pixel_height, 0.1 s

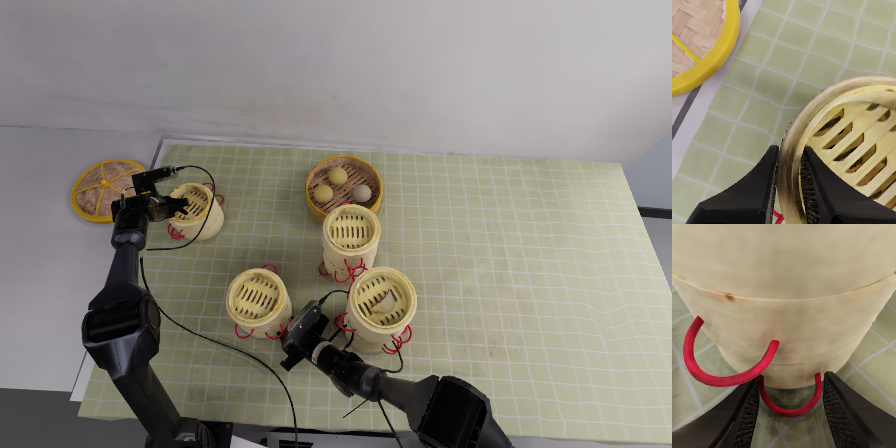R -105 898 184, -64 57 51, 62 0 78, 41. L -435 830 479, -15 85 51, 96 0 29, 15. Camera 926, 1 89 46, 100 -1 0

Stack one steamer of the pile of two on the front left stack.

R288329028500500500459 L162203135506502502485
